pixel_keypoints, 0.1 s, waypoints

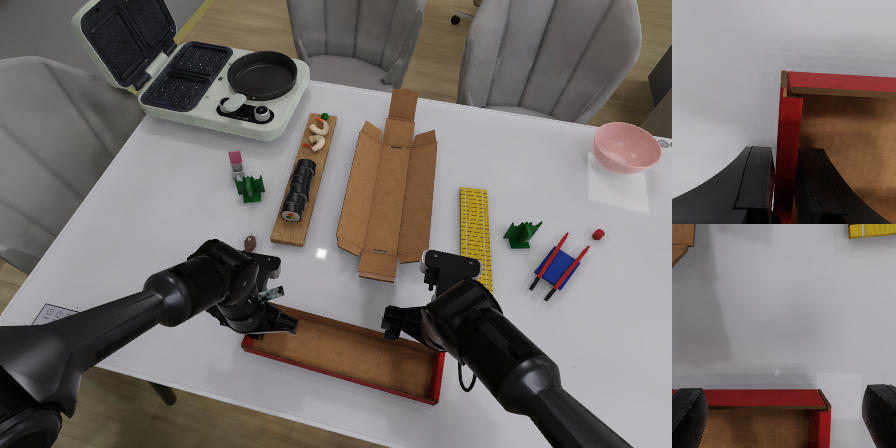R 141 157 627, 8 29 95, 97 19 -14, 83. L -136 168 673, 0 53 85, 96 22 -14, 9. Camera 695, 0 -55 -83

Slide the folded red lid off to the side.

R559593523521588523590608524 L334614502365660500353656499
